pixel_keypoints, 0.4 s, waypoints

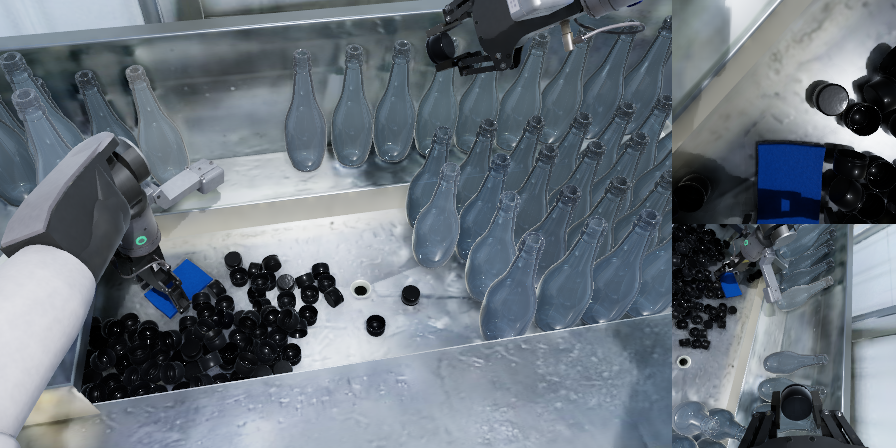R 114 -184 569, -73 16 66, -28 -96 -8, 28. L -268 108 847, -2 62 78, 82 46 -34, 70. Camera 746, 0 -64 -77

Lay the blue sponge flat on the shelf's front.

R723162501614262500605211501 L310543509351632508309586510
